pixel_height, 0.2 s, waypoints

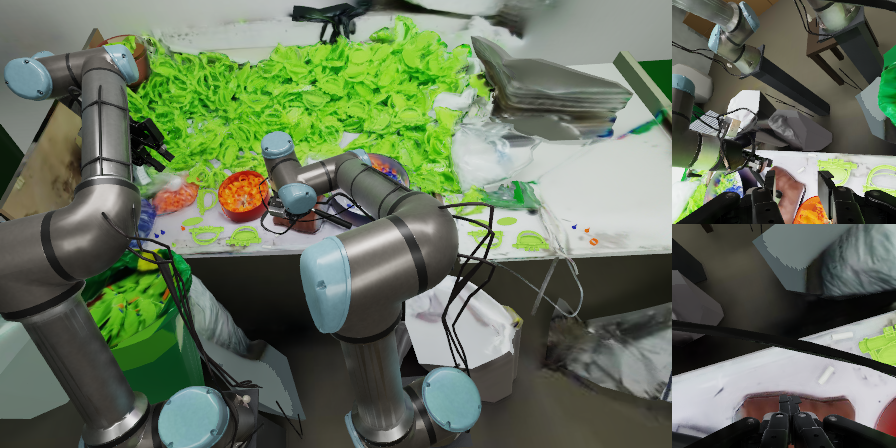R -147 941 620, 0 100 -1, -97 0 24, 3. L -444 706 641, 68 67 -31, -73 66 -17, 40. Camera 1037, -2 84 54, 100 2 0

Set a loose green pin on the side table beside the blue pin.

R301213138501488501497 L164162331500500500499
